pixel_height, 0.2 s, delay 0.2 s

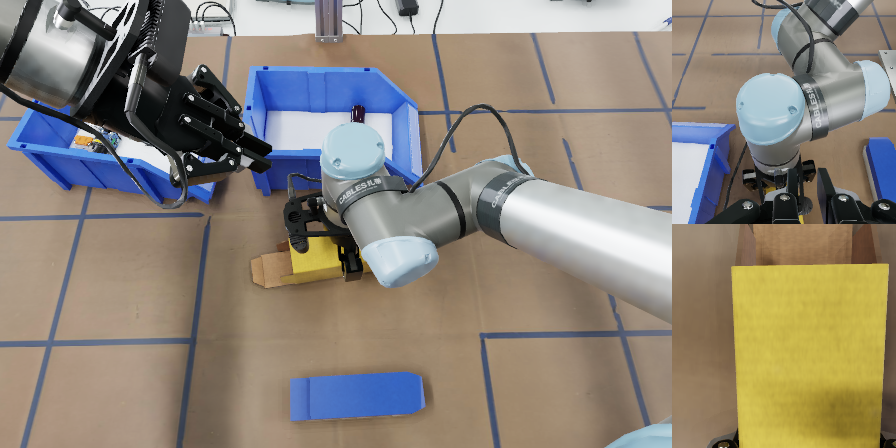R 16 749 305, -1 100 -1, -17 1 98, 68. L -82 397 274, 71 71 1, 2 0 -100, 18. Camera 771, 0 90 44, 100 0 0

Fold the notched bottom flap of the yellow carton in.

R347254072499460511481 L258156374500500500499
